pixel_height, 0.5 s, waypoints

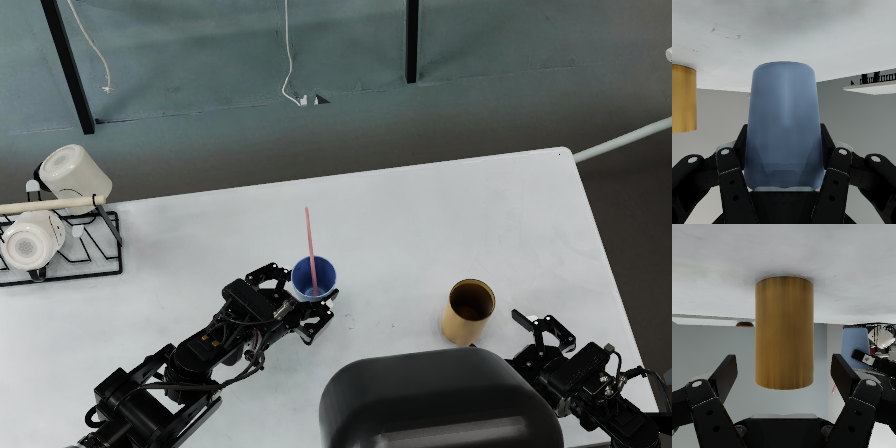R 238 1145 414, -58 34 74, -78 0 -62, 86. L -28 1131 488, 62 42 67, -73 0 68, 65. Camera 1231, 0 89 46, 100 0 0

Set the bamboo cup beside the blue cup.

R469311068500500500501 L318281099500500500481
